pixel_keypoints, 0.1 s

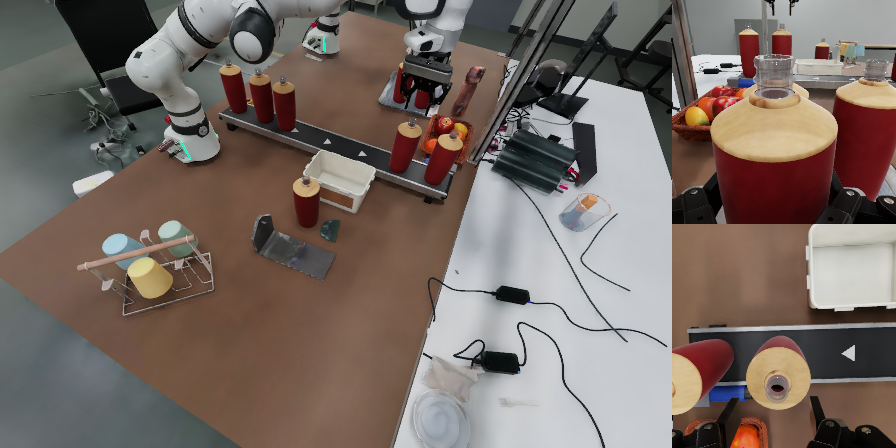R 248 -352 855, -7 59 81, -91 -38 20, 60. L 465 -743 1370, -38 87 -33, -93 -34 16, 77. Camera 772, 6 -59 -81

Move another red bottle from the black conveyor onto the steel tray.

R594268499592333500570324499 L599256509588277507599282511
